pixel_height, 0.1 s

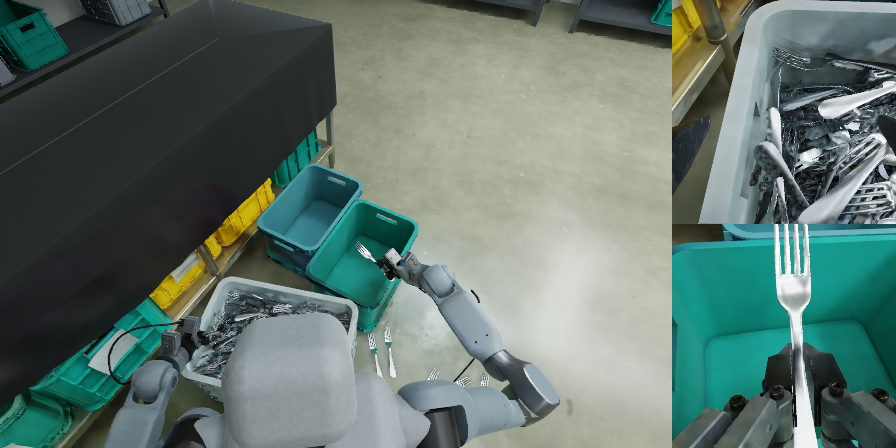R 116 1127 701, -53 60 60, 66 -15 74, 8. L -444 1111 477, 12 61 78, 99 1 -16, 101. Camera 1471, -2 79 62, 100 3 0

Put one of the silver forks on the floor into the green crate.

R371257337495492494492
